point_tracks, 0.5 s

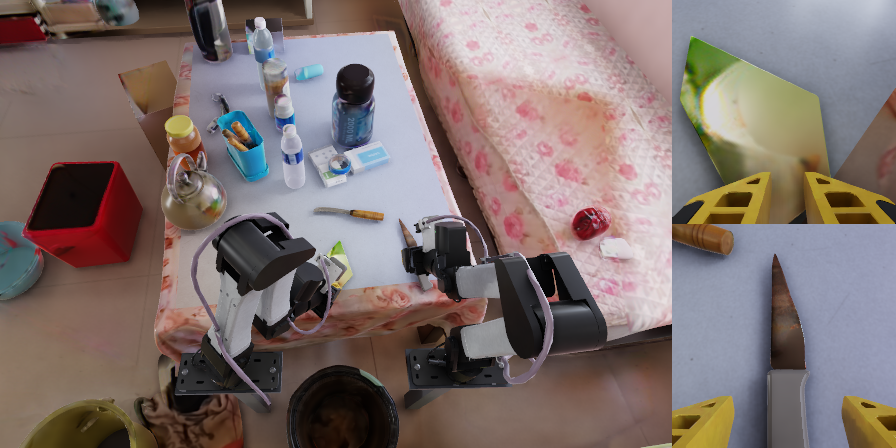R 211 69 961, -14 -16 98, 98 -16 12, 56. L -13 147 956, 50 -14 85, 74 58 -34, 15. Camera 907, 2 -53 -85
0: (440.9, 264.7, 0.844)
1: (406.6, 254.3, 0.957)
2: (435.8, 249.3, 0.966)
10: (303.0, 298.8, 0.854)
11: (336.2, 288.4, 0.950)
12: (325.7, 279.4, 0.962)

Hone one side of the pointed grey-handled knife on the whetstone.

0: (438.6, 270.9, 0.866)
1: (405.3, 260.2, 0.979)
2: (434.2, 255.3, 0.988)
10: (301.9, 301.3, 0.858)
11: (333.8, 292.4, 0.957)
12: (323.6, 283.6, 0.969)
